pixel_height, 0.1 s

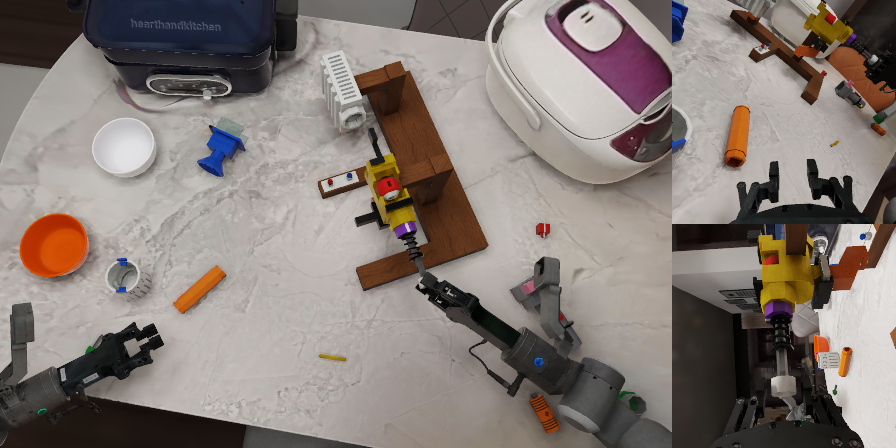R 135 766 153, -81 -2 58, -3 100 0, 33. L -292 861 91, 84 22 50, 52 -61 -60, 27. Camera 949, 0 95 31, 100 0 0

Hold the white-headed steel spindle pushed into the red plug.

R430287184500500500467 L114352074519486521499
